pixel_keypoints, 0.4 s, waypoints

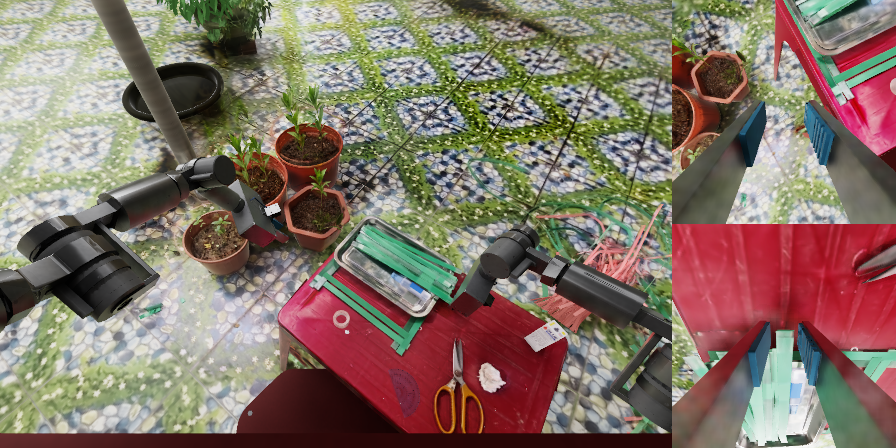R 308 197 814, -8 57 82, -60 62 -49, 25. L -147 21 846, 42 37 83, 41 73 -54, 35. Base. Camera 815, 0 -59 -81

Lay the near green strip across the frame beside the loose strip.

R639587507622609504617624509 L416486500448525498441499503 B500500500
